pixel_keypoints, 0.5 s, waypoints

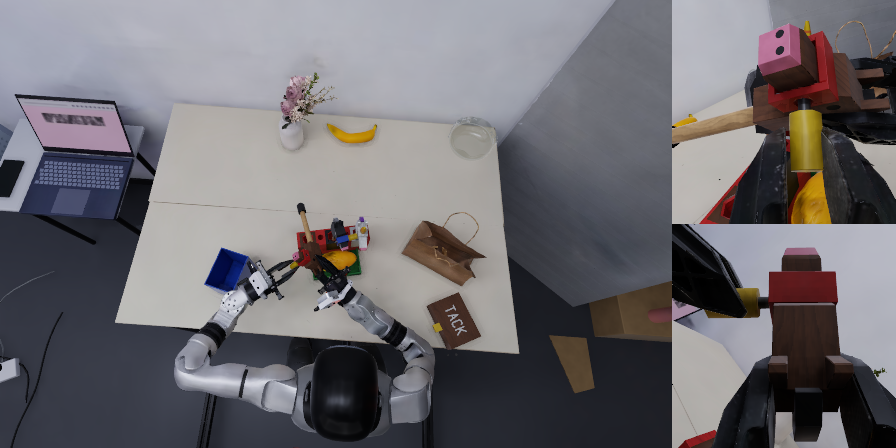R -54 96 927, -68 -73 -10, 66 -54 -53, 26. L -106 104 919, 83 -53 15, 55 82 -16, 14. Camera 1124, 1 -35 -93

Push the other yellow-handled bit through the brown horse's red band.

R511605500477558492482553507 L420598491463563492459553489
